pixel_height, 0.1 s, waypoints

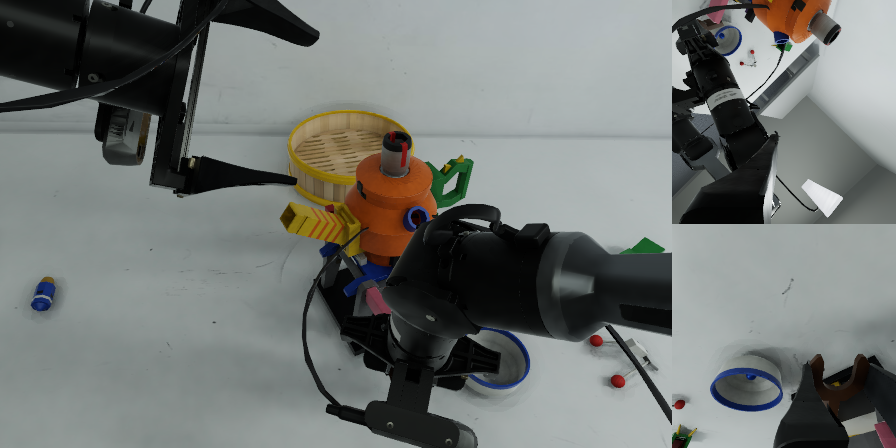R 87 452 273, 8 96 27, -96 0 28, 45. L -32 167 307, 89 40 22, 14 -69 71, 99. Camera 515, 1 67 74, 100 -1 0

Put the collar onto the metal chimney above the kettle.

R414368073498510505488 L323115338501500500459
